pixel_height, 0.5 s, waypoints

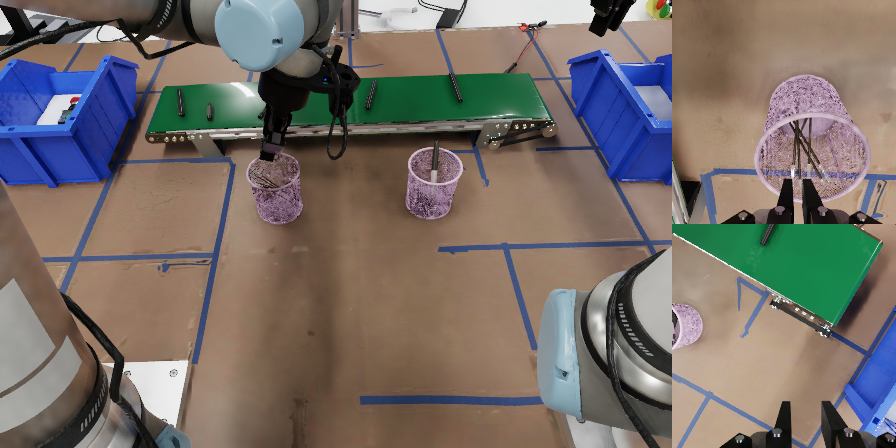R 370 321 608, -2 100 4, 85 0 52, 23. L -128 491 547, -33 94 -1, 4 1 -100, 8. Camera 614, -2 78 63, 100 3 0

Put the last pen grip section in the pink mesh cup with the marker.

R605024293500500500499 L239107179543439466515
